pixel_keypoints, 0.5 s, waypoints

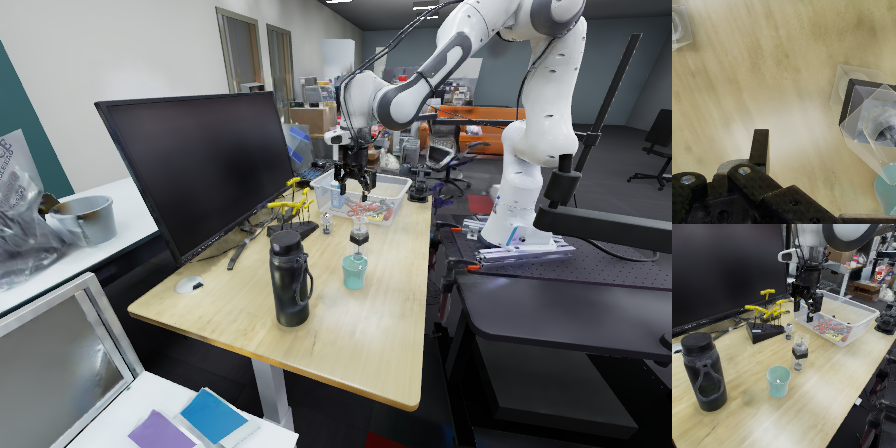R 55 -85 852, -1 87 49, 78 31 -54, 78. Camera 531, 0 -88 -47

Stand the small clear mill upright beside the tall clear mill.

R505405561502451562508465545
